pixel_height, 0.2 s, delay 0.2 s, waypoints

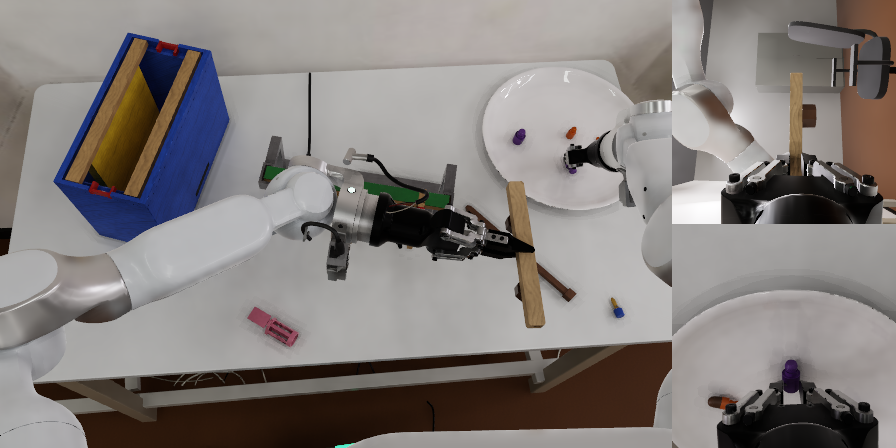R 442 1059 603, -4 90 43, -99 0 -10, 19. L 233 742 293, 97 0 -23, 0 100 -1, 14. Camera 1081, 0 91 40, 100 0 0

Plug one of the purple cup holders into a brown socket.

R576153061500500499481 L524251339500500500486
